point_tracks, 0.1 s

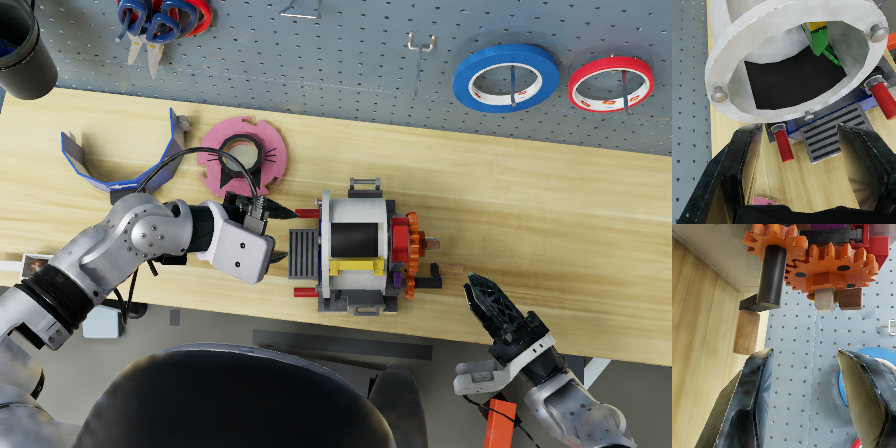R 162 74 708, -56 -74 38, -8 -40 -91, 37. L -59 12 694, 76 6 64, -29 92 25, 44. Camera 811, 0 -23 -97
0: (544.4, 371.2, 0.663)
1: (470.5, 294.0, 0.733)
2: (476.7, 279.1, 0.682)
10: (188.7, 228.7, 0.617)
11: (277.3, 259.8, 0.702)
12: (292.0, 208.7, 0.686)

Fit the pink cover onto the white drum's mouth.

0: (539.2, 369.9, 0.661)
1: (471.1, 293.6, 0.741)
2: (477.8, 273.9, 0.693)
10: (191.8, 211.7, 0.624)
11: (247.1, 248.9, 0.740)
12: (290.0, 183.6, 0.706)
